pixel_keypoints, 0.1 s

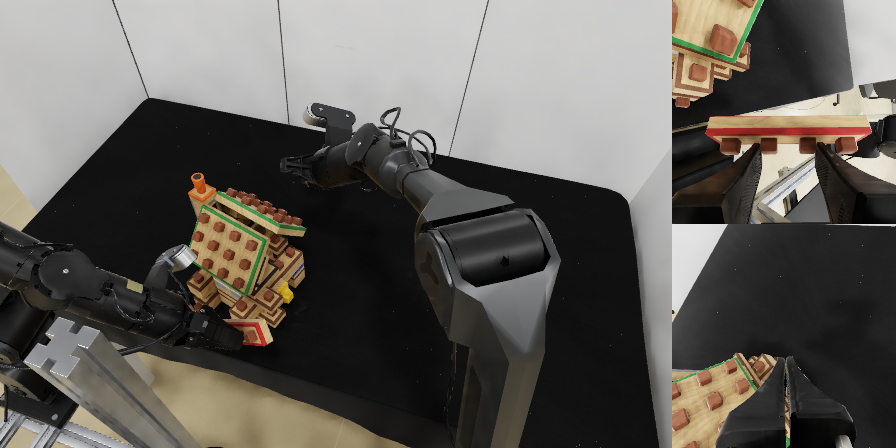R -48 -82 778, -47 4 88, 88 7 47, 0. L -150 155 620, 75 43 50, 61 -17 -77, 45. Camera 736, 0 -63 -77

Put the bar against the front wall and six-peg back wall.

R506402505465424501472427498 L306657529385696579378692520
